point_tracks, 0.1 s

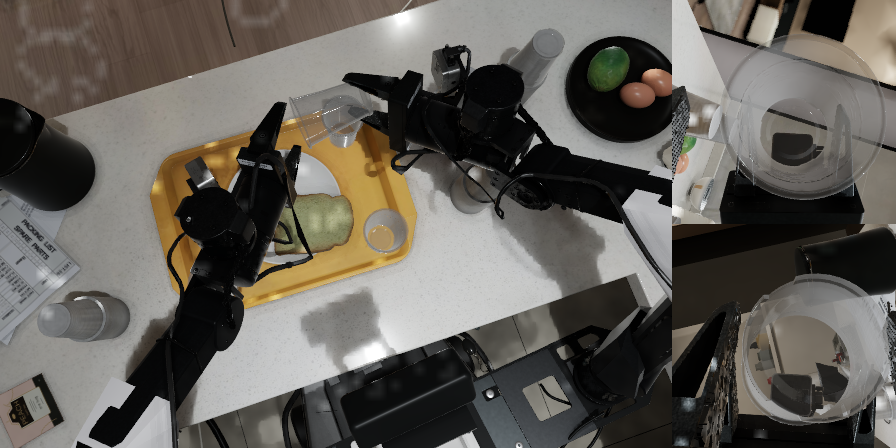R 24 -159 635, -88 -37 29, 12 42 90, 55. L -59 -116 627, 29 -87 39, -12 -43 -89, 86. Camera 865, 0 -17 -99
0: (443.9, 128.6, 0.600)
1: (352.0, 78.9, 0.601)
2: (357.1, 117.4, 0.669)
10: (255.2, 214.5, 0.581)
11: (279.7, 104.1, 0.579)
12: (297.4, 155.2, 0.674)

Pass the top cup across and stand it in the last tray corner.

0: (443.0, 128.5, 0.603)
1: (351.7, 79.6, 0.605)
2: (356.7, 117.2, 0.671)
10: (267.8, 208.9, 0.581)
11: (292.7, 100.0, 0.582)
12: (307.9, 149.4, 0.672)
